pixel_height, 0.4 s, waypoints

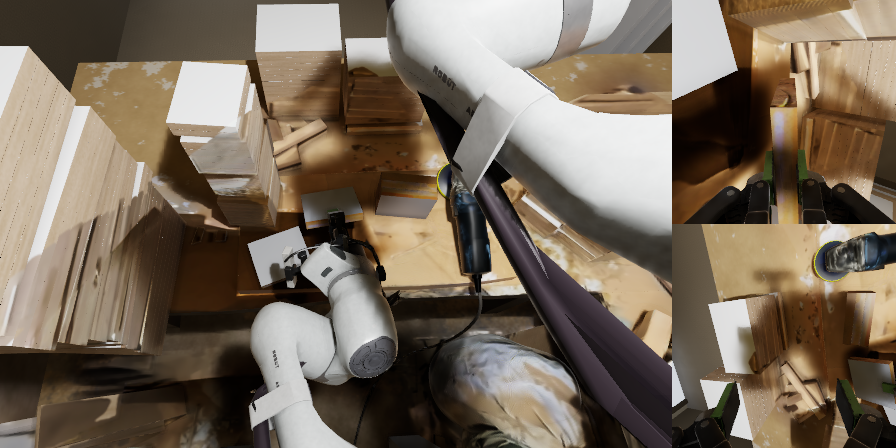R 174 429 453, 11 93 35, -6 36 -93, 88. L 12 727 313, -16 53 83, -10 -85 52, 20. Camera 822, 2 92 38, 100 -2 0

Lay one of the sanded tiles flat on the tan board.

R444057393500500500500 L330196077496498499480
